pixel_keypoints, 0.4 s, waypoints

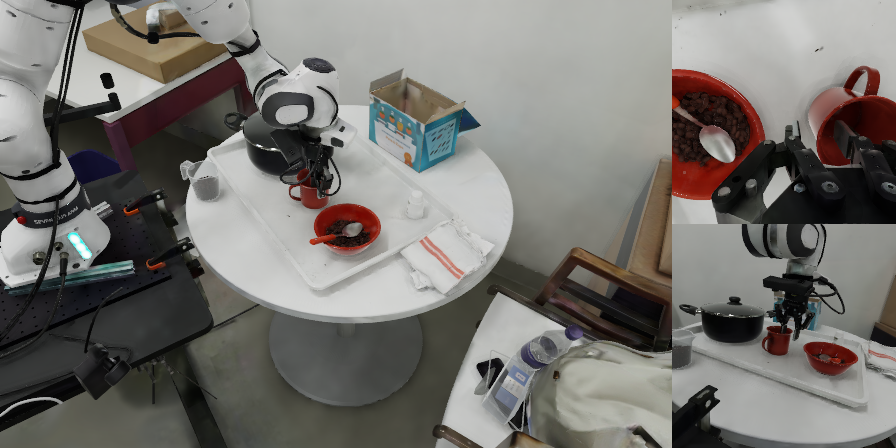R -46 -91 1232, -4 71 70, -41 -66 64, 38. Camera 855, 0 -73 -69

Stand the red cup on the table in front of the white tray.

R484395507490462505480440509
